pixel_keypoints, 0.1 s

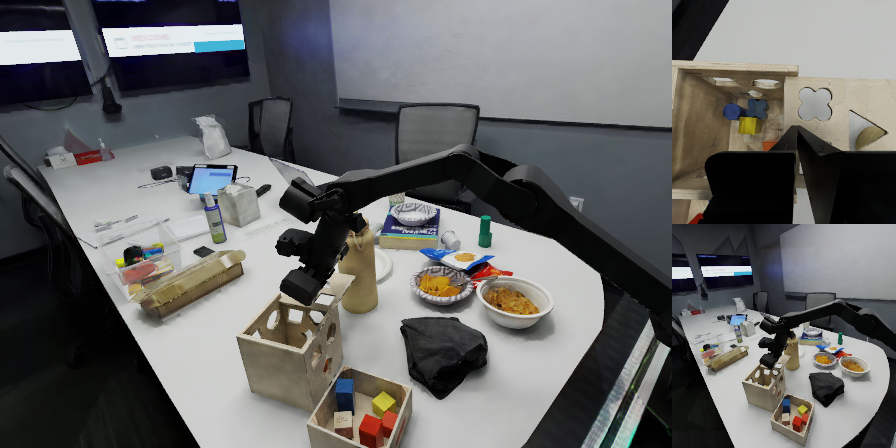R -57 135 722, -33 77 54, 37 -42 83, 0. Camera 575, -10 -90 -42

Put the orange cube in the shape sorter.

R499516428470603408484577459
